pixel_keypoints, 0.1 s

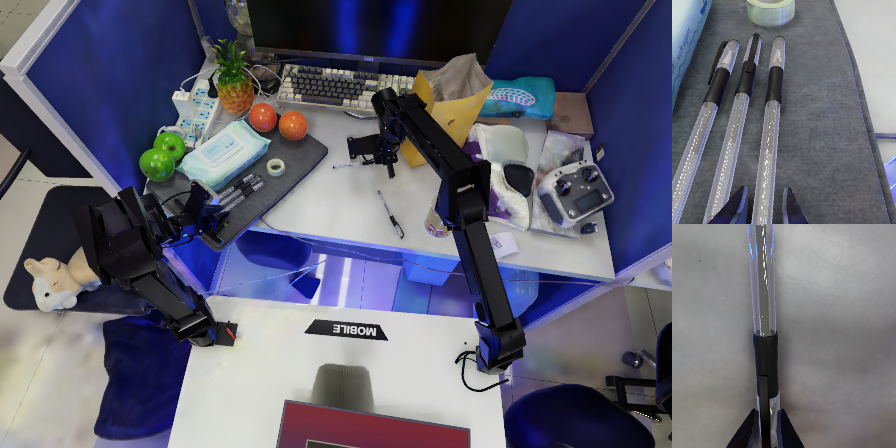R 120 -177 1091, -13 28 95, -15 -95 26, 9. L -281 -32 987, 59 -32 74, 73 60 -32, 17. Camera 894, 1 -47 -88

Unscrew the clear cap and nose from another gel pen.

R556372492544408494543398492 L343502489390484492383474490
